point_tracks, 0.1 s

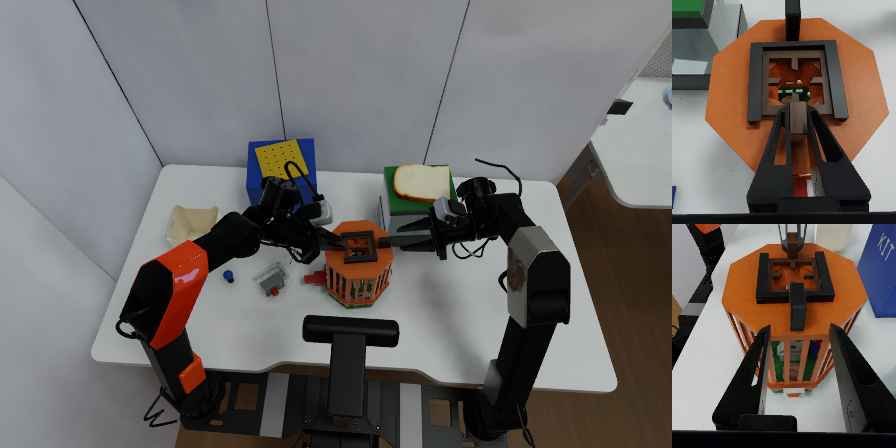R 145 32 859, -97 18 19, -5 -83 55, 41. L 11 44 858, 86 23 45, 6 84 -55, 11. Camera 933, 0 -55 -84
0: (460.0, 228.6, 0.836)
1: (405.3, 251.0, 0.842)
2: (401.2, 226.8, 0.875)
10: (290.2, 231.8, 0.803)
11: (341.5, 250.7, 0.849)
12: (340.5, 238.1, 0.866)

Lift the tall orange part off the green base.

0: (460.1, 228.6, 0.836)
1: (405.2, 250.7, 0.842)
2: (401.2, 227.1, 0.875)
10: (290.1, 228.4, 0.808)
11: (340.8, 246.8, 0.855)
12: (340.5, 238.8, 0.866)
